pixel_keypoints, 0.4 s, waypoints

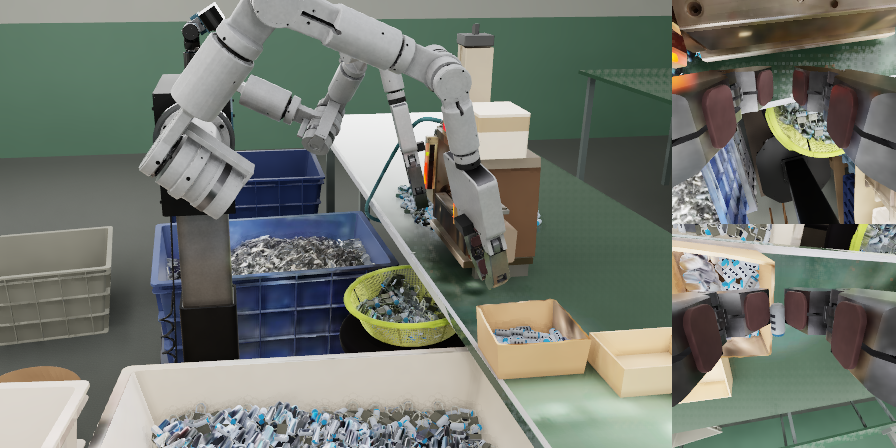R 317 114 1509, 26 80 55, -24 -49 84, 17. L 233 -53 2009, 25 95 20, -5 22 -97, 32. Camera 769, 0 -94 -34

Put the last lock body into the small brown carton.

R648511486663590483655576484 L575408500586474498585468502
